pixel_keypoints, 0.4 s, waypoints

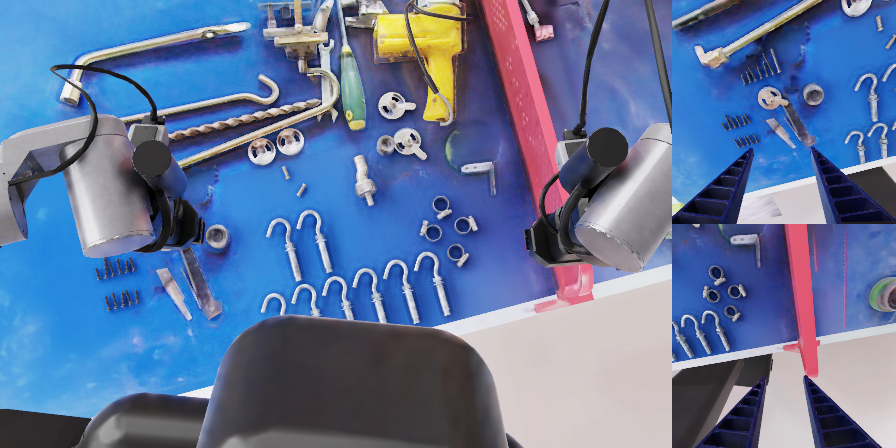R 273 37 994, 0 16 99, 100 -9 1, 39. L -217 17 1042, 0 15 99, 100 7 -1, 59. Camera 1162, 0 -15 -99

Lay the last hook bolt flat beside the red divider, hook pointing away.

done
